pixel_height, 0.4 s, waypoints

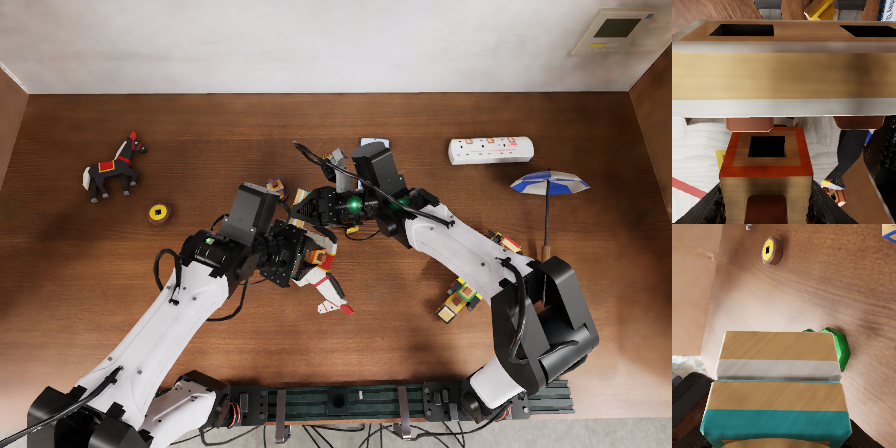R -55 692 318, -86 50 10, 51 82 26, 31. L -31 701 238, 60 77 22, 30 -47 83, 31. Camera 860, 1 92 39, 100 -1 0

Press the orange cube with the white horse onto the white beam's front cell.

R305211169503498501469 L312254158500500500469
